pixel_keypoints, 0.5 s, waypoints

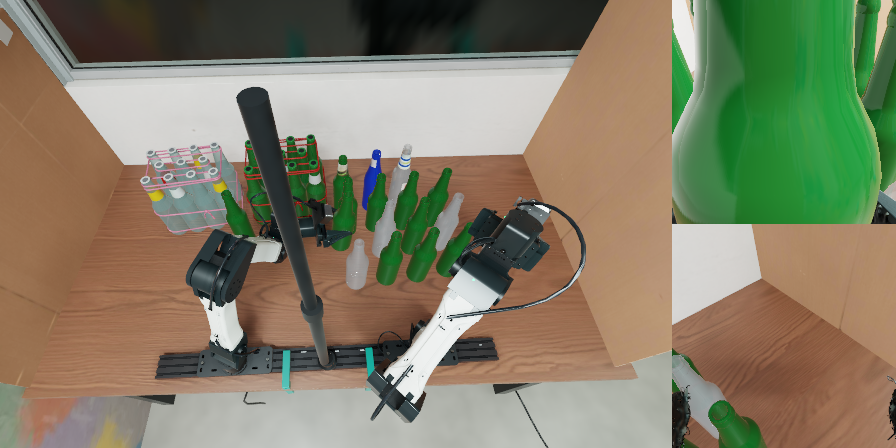R 377 7 712, 61 -38 69, 75 55 -37, 91. L 24 -1 975, 98 -9 16, 16 85 -51, 65. Camera 1008, -1 -55 -84

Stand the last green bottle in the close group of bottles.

R660542500653485498701526502 L478515559518521553517502533
